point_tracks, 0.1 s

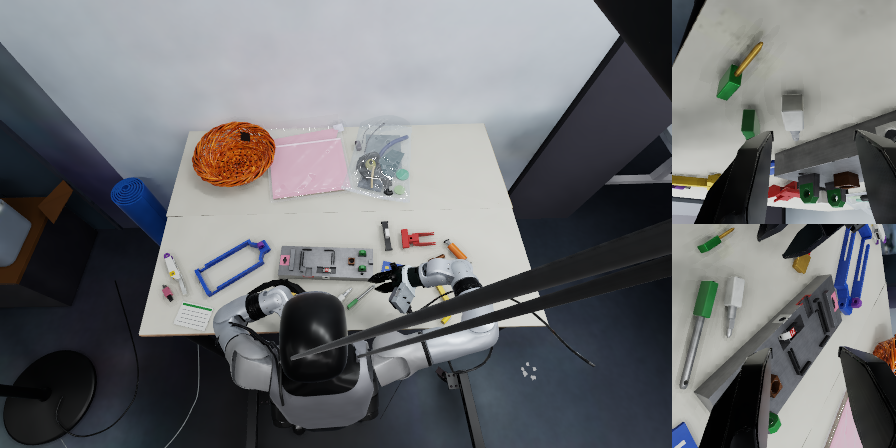R 103 158 920, -80 26 54, -55 -67 -50, 32. L -38 232 1004, 38 12 92, -69 -63 37, 38. Camera 1046, -2 -49 -87
0: (417.9, 276.2, 0.856)
1: (380.2, 290.1, 0.933)
2: (370.4, 278.4, 0.907)
10: (303.0, 310.0, 0.894)
11: (315.9, 298.2, 1.014)
12: (329.6, 312.8, 0.993)

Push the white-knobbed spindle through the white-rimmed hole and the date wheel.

0: (418.0, 276.2, 0.856)
1: (380.1, 289.9, 0.933)
2: (370.5, 278.6, 0.908)
10: (307.1, 308.2, 0.896)
11: (319.6, 296.6, 1.016)
12: (333.3, 311.0, 0.995)
